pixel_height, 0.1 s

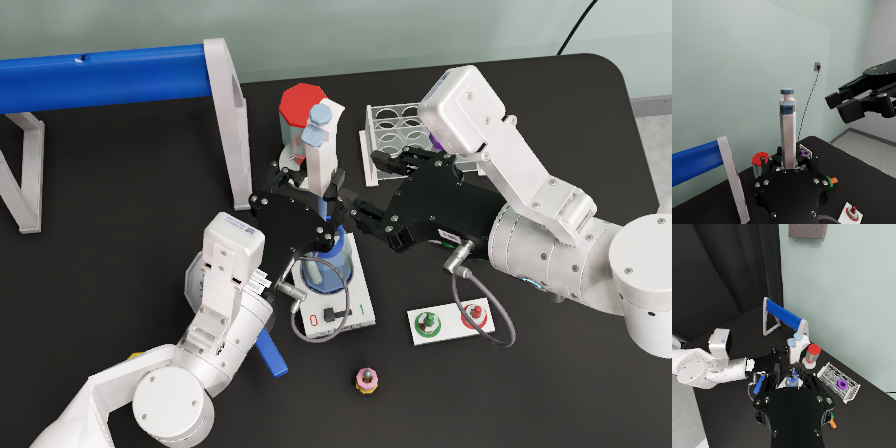R 31 615 301, -70 48 53, 60 1 80, 38. L -16 714 357, 48 -1 88, 88 1 -48, 26. Camera 1007, 0 92 39, 100 0 0

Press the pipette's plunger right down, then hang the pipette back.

R366143411505504505501 L324191265499500500486
